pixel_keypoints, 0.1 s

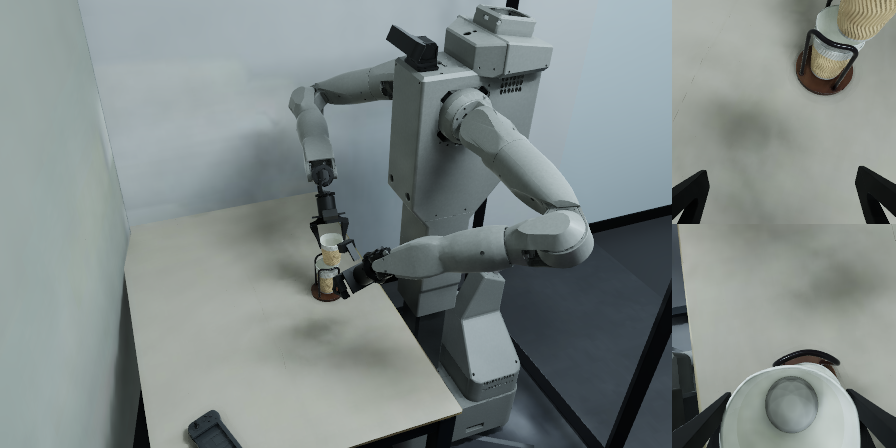R -12 60 1902, 15 99 0, -99 15 -8, 71. L 33 166 1738, -42 33 85, 77 -36 53, 89. Camera 1315, 0 -83 -56

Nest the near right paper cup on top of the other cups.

R488481503506537502481541502 L531572500527576501496601499
